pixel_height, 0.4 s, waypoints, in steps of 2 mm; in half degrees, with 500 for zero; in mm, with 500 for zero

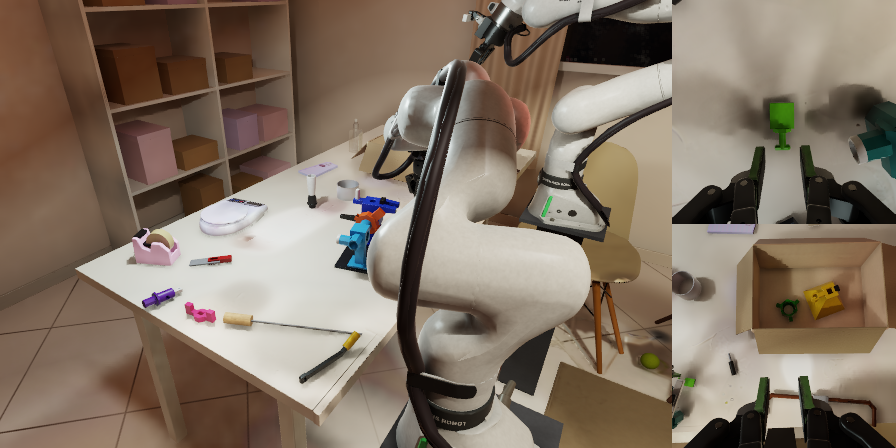R 438 236 1477, -41 87 29, 57 -1 82, 24. L 273 592 1208, 5 100 3, 65 -2 -76, 29. Camera 642, 0 48 88, 100 1 0

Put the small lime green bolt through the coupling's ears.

R469072203500500500499 L424214009500501499501
